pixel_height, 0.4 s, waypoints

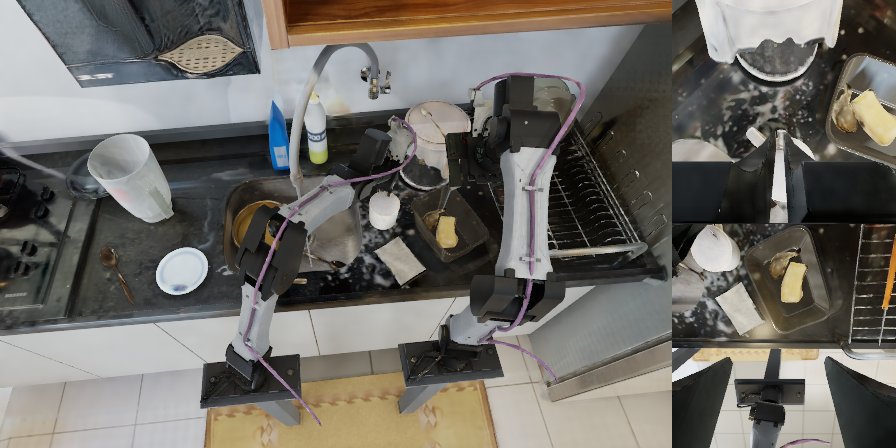R 264 664 499, -5 88 47, 100 2 8, 87. L 131 822 642, 58 53 63, 74 -1 -67, 7. Camera 983, -2 85 52, 100 2 0

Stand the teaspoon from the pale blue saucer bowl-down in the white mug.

R472182319 L394189103494501505493
